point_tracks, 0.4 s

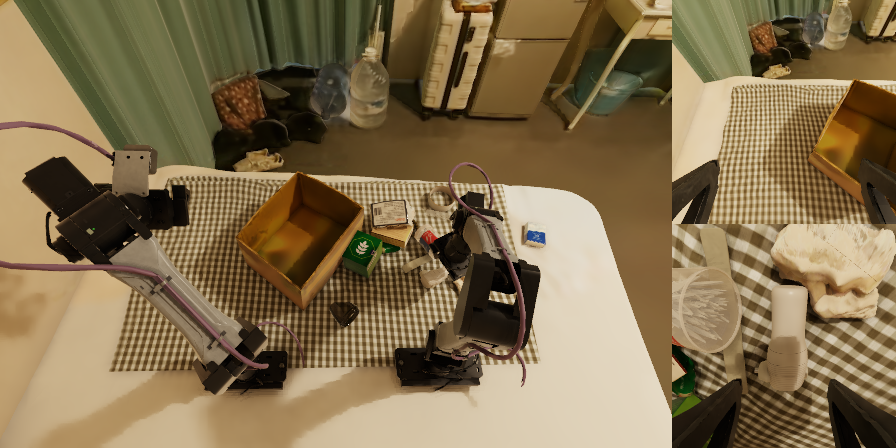R 286 110 936, -3 47 88, 46 79 -40, 56. L -316 -52 638, -3 -35 94, 100 2 4, 90. Camera 935, -2 -56 -83
0: (460.5, 246.9, 0.830)
1: (436.6, 253.9, 0.951)
2: (453.5, 278.1, 0.921)
10: (123.5, 217.0, 0.525)
11: (190.2, 195.5, 0.640)
12: (127.9, 194.2, 0.636)

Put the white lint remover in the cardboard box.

0: (458.0, 250.5, 0.846)
1: (434.8, 256.6, 0.967)
2: (451.4, 280.4, 0.937)
10: (123.4, 217.0, 0.525)
11: (189.9, 195.7, 0.640)
12: (127.5, 194.5, 0.636)
